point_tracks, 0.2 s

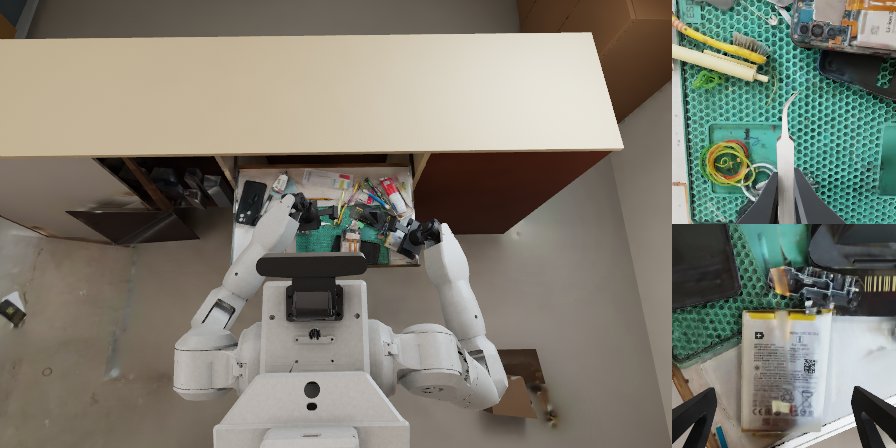R 239 60 1416, -33 17 93, 41 -86 30, 84. L -69 -2 1414, 28 30 91, 3 95 -32, 9. Camera 1404, 0 -32 -95
0: (421.0, 236.3, 1.305)
1: (398.1, 254.0, 1.401)
2: (408.5, 228.4, 1.432)
10: (304.6, 212.6, 1.305)
11: (316.7, 227.5, 1.410)
12: (316.5, 219.7, 1.419)

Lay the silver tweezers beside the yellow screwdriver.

0: (421.0, 236.3, 1.305)
1: (398.0, 254.0, 1.401)
2: (408.5, 228.3, 1.432)
10: (304.1, 204.3, 1.307)
11: (315.9, 217.9, 1.415)
12: (315.8, 212.6, 1.421)
